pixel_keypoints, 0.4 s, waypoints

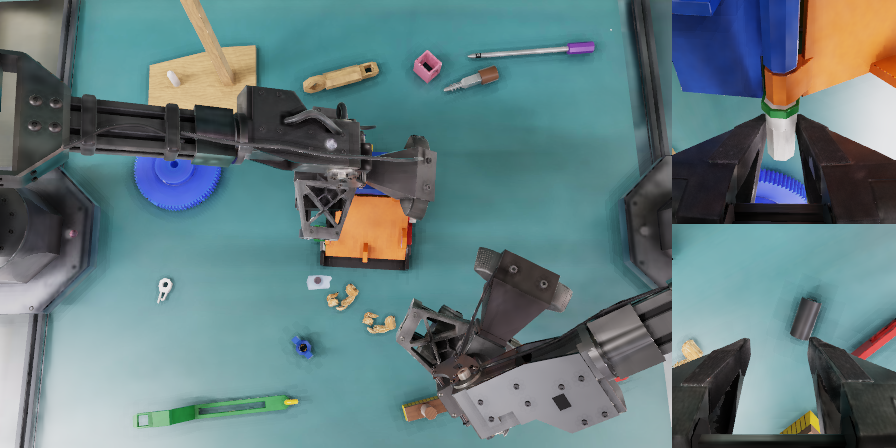R 151 129 691, 14 -10 99, 89 44 -8, 32. L -29 -50 756, -18 10 98, -6 99 -11, 13. Camera 792, -5 -22 -97

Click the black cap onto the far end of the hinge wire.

R595751555604670536633711530 L493416500477454501478431499
